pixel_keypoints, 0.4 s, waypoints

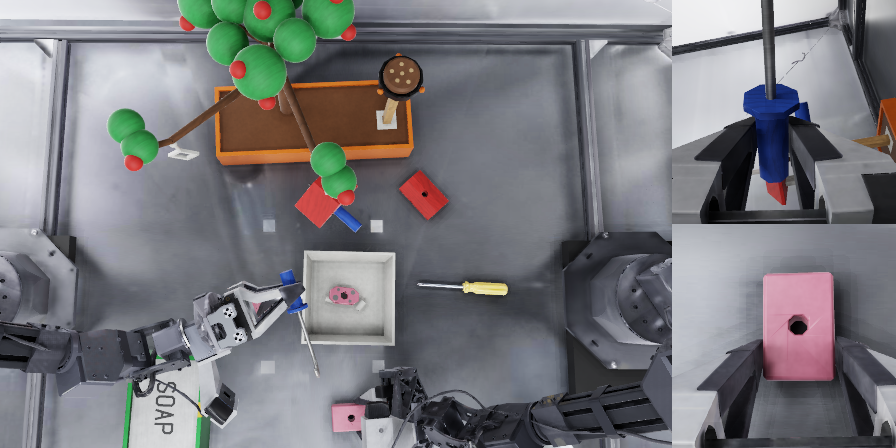R 38 288 838, -64 17 75, -8 -99 15, 38. L -51 82 692, 92 -38 8, -9 -3 100, 13. Camera 883, 2 -14 -99

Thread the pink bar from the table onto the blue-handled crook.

R592805446529820450526770450 L368656500459597491459601510
